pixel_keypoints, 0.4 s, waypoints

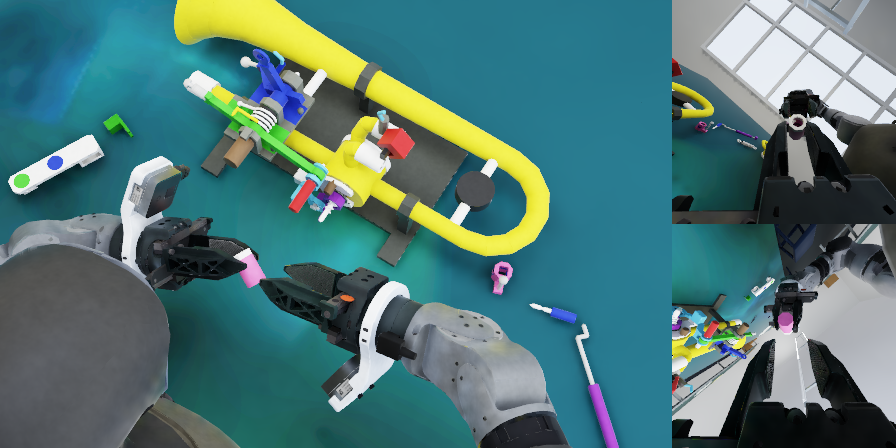R -45 48 758, -84 -31 44, -52 25 -82, 34. L -87 30 783, 90 7 -43, -43 31 -85, 17. Camera 949, 0 -36 -93

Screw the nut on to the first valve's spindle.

R569655500468566502430596498 L304519505395539502409530483
